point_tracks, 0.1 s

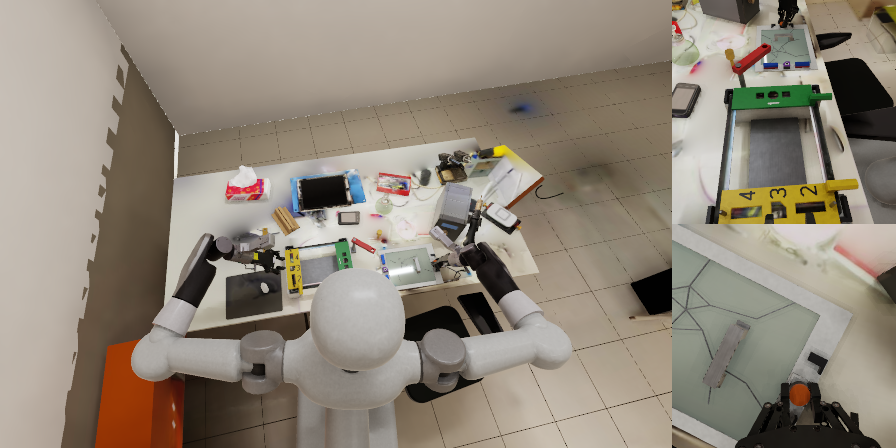R 424 161 1389, -22 17 96, 81 -52 27, 19. L -207 147 1233, 70 26 67, 12 88 -46, 30. Camera 1331, -1 -46 -89
0: (452.1, 260.2, 1.274)
1: (432.9, 264.6, 1.383)
2: (439.6, 259.4, 1.394)
10: (253.3, 257.1, 1.152)
11: (281.2, 269.6, 1.221)
12: (280.7, 257.0, 1.244)

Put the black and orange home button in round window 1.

0: (451.8, 258.2, 1.255)
1: (432.7, 262.5, 1.365)
2: (438.3, 258.0, 1.375)
10: (253.4, 257.2, 1.152)
11: (281.2, 269.6, 1.221)
12: (280.7, 257.1, 1.244)
